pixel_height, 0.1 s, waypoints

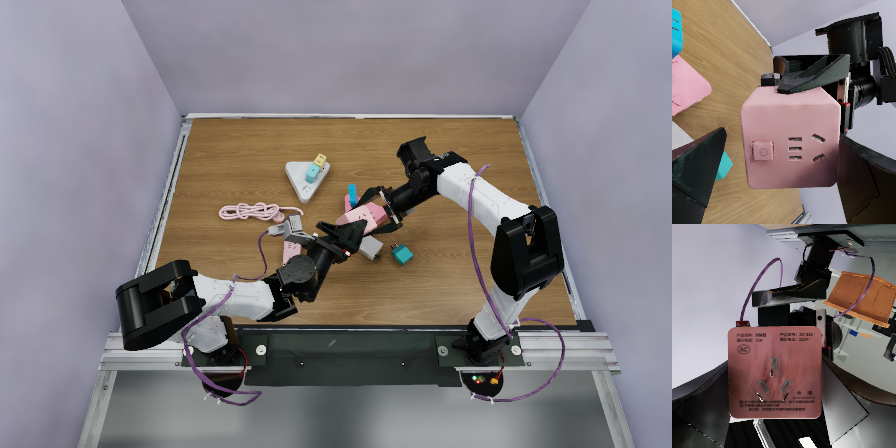R 52 741 406, -81 53 -24, 47 34 -81, 59. L 34 746 395, 40 -2 91, 38 -91 -19, 82. Camera 940, 0 88 48, 100 0 0

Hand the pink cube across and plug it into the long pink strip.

R360221200502500500459 L354224205501501497500
